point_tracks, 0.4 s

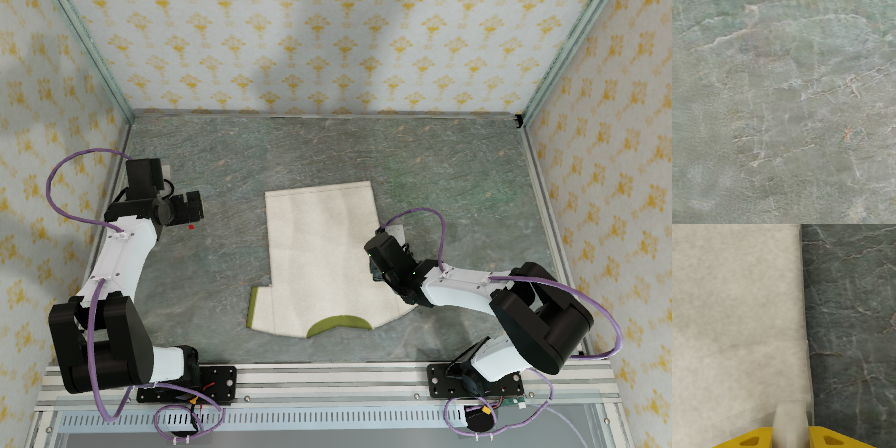R 118 77 1036, -9 -21 97, 99 -10 7, 12. L -369 -35 960, -18 -10 98, 97 -17 16, 93. Camera 987, 3 -47 -88
0: (396.8, 272.1, 0.919)
1: (378.8, 256.7, 1.035)
2: (391.8, 255.3, 1.037)
10: (157.5, 212.2, 0.842)
11: (195.9, 204.2, 0.969)
12: (143.3, 212.6, 0.951)

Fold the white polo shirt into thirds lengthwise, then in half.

0: (371.7, 262.0, 0.855)
1: (368.2, 246.2, 0.973)
2: (376.8, 244.2, 0.970)
10: (157.6, 212.2, 0.842)
11: (195.9, 204.3, 0.969)
12: (143.2, 212.7, 0.951)
